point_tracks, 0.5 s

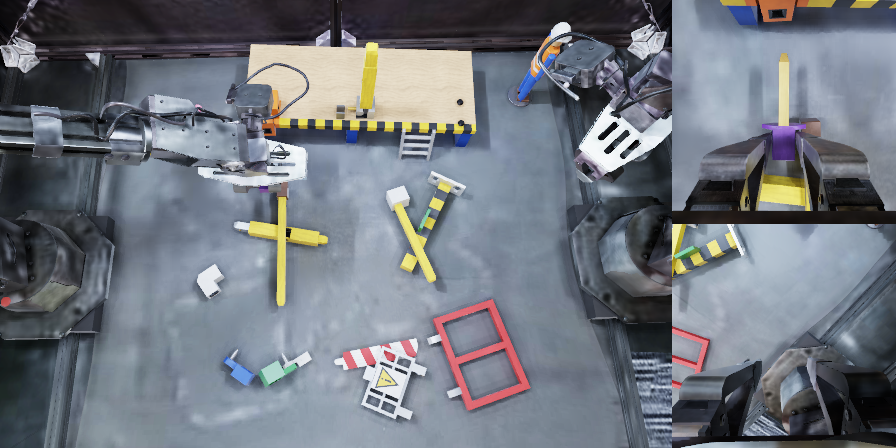R 336 -79 633, 0 31 95, 76 -62 20, 39. L -115 -68 789, 3 8 100, 100 2 -3, 17. Camera 787, 0 -31 -95
0: (652.2, 114.5, 0.519)
1: (579.8, 176.3, 0.627)
2: (609.3, 149.5, 0.639)
10: (250.0, 167.4, 0.670)
11: (276.5, 181.9, 0.789)
12: (253.6, 181.5, 0.790)

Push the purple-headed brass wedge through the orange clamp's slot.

0: (652.2, 114.5, 0.519)
1: (579.7, 176.4, 0.627)
2: (609.4, 149.4, 0.639)
10: (250.8, 160.1, 0.682)
11: (270.6, 175.3, 0.802)
12: (258.5, 175.0, 0.802)
